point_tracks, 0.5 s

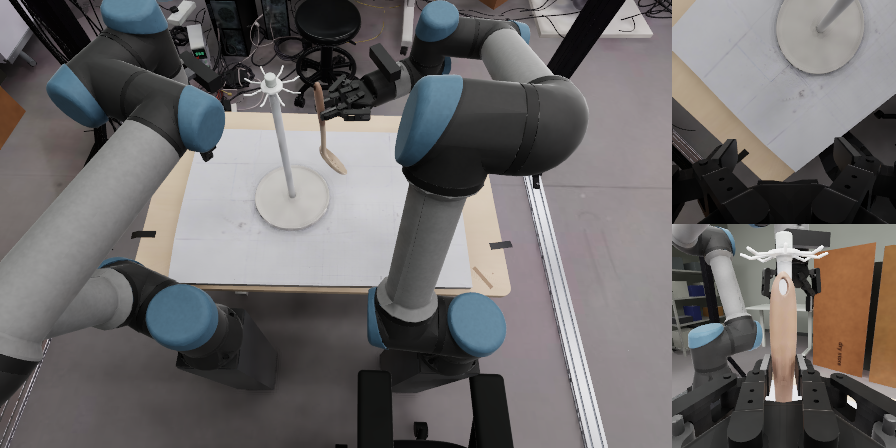R -22 -252 846, -90 41 -15, -44 -80 41, 21. L -292 -163 785, -4 45 89, 74 61 -28, 85. Camera 948, 2 -45 -89
0: (373.9, 89.8, 0.864)
1: (329.9, 115.7, 0.837)
2: (322.0, 103.3, 0.854)
10: (173.5, 101.2, 0.678)
11: (210.1, 158.8, 0.771)
12: (177.3, 130.5, 0.800)

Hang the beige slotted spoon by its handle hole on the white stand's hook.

0: (375.4, 87.4, 0.866)
1: (328.7, 108.2, 0.842)
2: (325.0, 101.9, 0.851)
